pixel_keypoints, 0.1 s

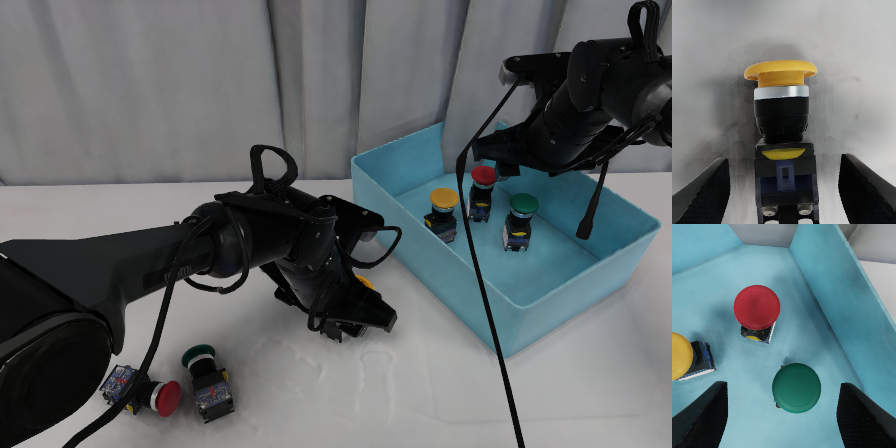R 231 -69 726, -4 29 96, 99 -8 6, 57. L 3 105 703, 20 49 85, 85 35 -40, 58. Camera 576, -1 -75 -67

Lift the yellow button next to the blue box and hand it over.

R726337484652406487718399489 L480567501530652502477613499
